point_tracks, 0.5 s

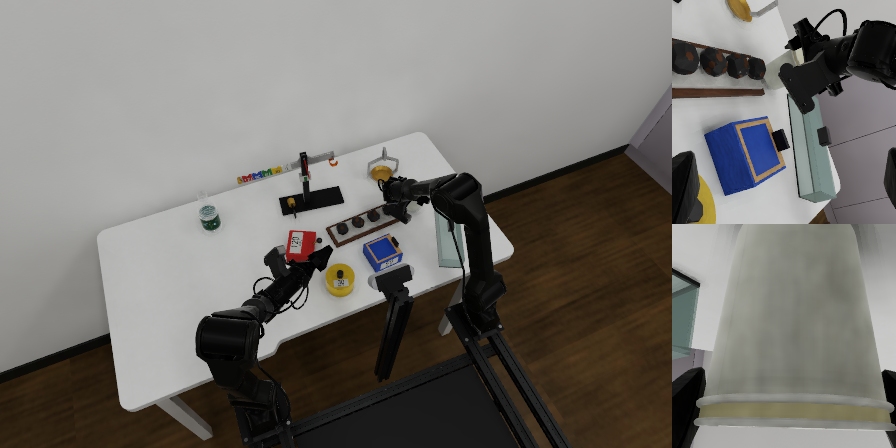R 259 -110 1430, 46 -11 88, -79 -50 35, 72. L -46 82 1155, 56 -50 66, 53 -40 -75, 81. Camera 1181, 0 -58 -81
0: (404.4, 191.3, 1.324)
1: (428.9, 196.6, 1.414)
2: (404.5, 182.9, 1.446)
10: (289.3, 282.5, 1.076)
11: (328.4, 248.5, 1.118)
12: (308.9, 262.0, 1.193)

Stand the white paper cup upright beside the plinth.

0: (404.9, 192.5, 1.333)
1: (429.9, 197.2, 1.420)
2: (406.3, 183.7, 1.453)
10: (289.3, 282.5, 1.076)
11: (328.5, 248.4, 1.117)
12: (308.8, 262.1, 1.193)
